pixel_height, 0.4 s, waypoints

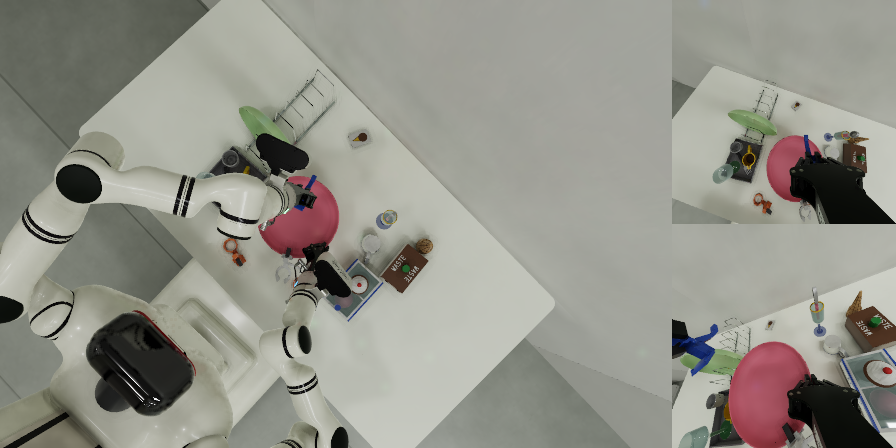R -14 1233 32, 19 81 56, 60 35 -72, 4. L -56 1066 146, 23 95 22, 89 -11 -44, 11. Camera 1354, 1 100 7, 100 -1 0

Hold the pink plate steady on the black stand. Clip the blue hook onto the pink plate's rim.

R323248122500500500496 L348203258502535487489
